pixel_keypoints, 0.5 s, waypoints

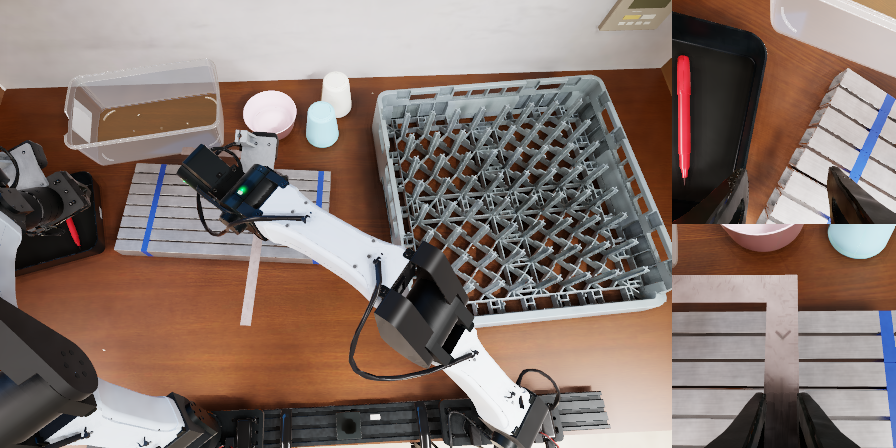R -131 -74 741, 0 -29 96, 100 7 2, 17. L -466 -49 716, -10 -21 97, 87 -50 -1, 40. Camera 795, 0 -37 -93

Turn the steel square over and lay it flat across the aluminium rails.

R417476563426452553436452551 L188482556241465554207490541
